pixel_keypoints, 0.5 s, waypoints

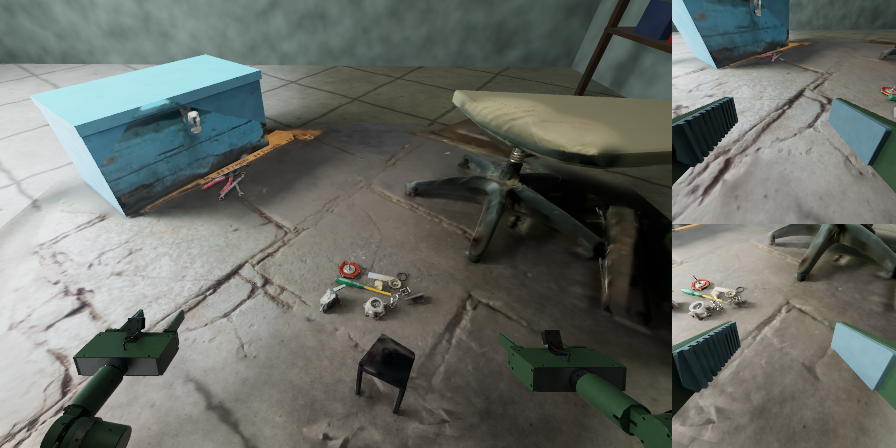R 400 246 676, 0 -7 100, 100 0 0, 86. L -401 212 727, -1 -33 94, 100 1 2, 86. Base. Camera 818, 0 -75 -66

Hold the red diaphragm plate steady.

R729717500663673500713673500 L294695500348639500302638500 B524505500
